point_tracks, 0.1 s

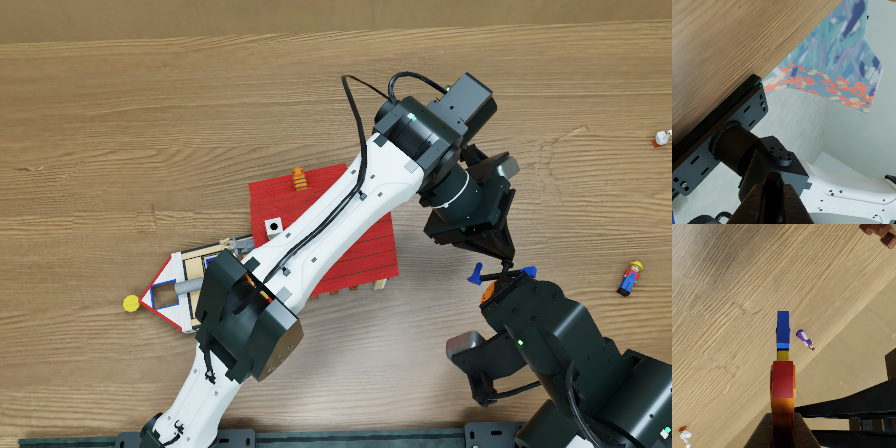R 202 75 676, -11 -39 91, -68 -64 -36, 7. L 209 32 703, 68 63 38, 60 -18 -78, 8. Camera 906, 0 -34 -94
0: (550.8, 346.6, 0.566)
1: (511.8, 293.9, 0.681)
2: (498.7, 280.1, 0.671)
10: (445.6, 187.0, 0.658)
11: (513.7, 248.4, 0.693)
12: (495.0, 251.7, 0.714)

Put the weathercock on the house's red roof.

0: (550.8, 346.6, 0.566)
1: (510.1, 292.1, 0.679)
2: (500.5, 282.0, 0.672)
10: (445.6, 187.1, 0.658)
11: (519.7, 247.5, 0.686)
12: (489.3, 252.9, 0.721)
